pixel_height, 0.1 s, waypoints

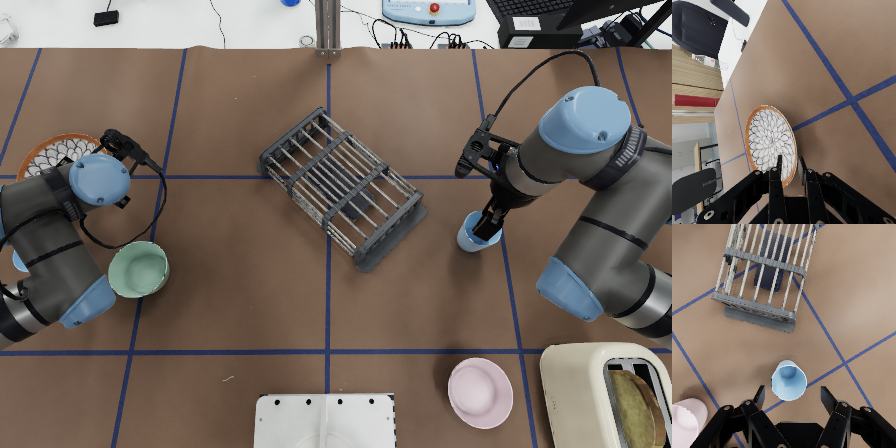R 292 648 262, 3 100 2, 52 -3 85, 87. L -518 720 353, -57 76 33, 66 65 -38, 30. Camera 791, 1 94 35, 100 -1 0

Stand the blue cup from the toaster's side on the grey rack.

R487225103498497503501 L094185072500499501499
